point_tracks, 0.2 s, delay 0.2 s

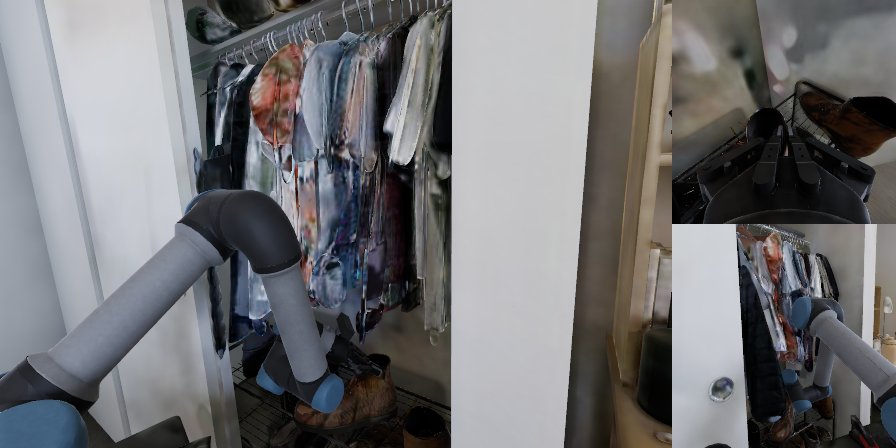R 105 398 886, 82 54 22, 14 17 -97, 7. Camera 496, -6 -98 -18
0: (338.5, 349.4, 0.860)
1: (372.9, 366.1, 0.899)
2: (375.4, 372.1, 0.873)

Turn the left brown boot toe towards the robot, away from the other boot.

0: (339.0, 349.4, 0.866)
1: (371.2, 363.9, 0.915)
2: (374.1, 368.0, 0.896)
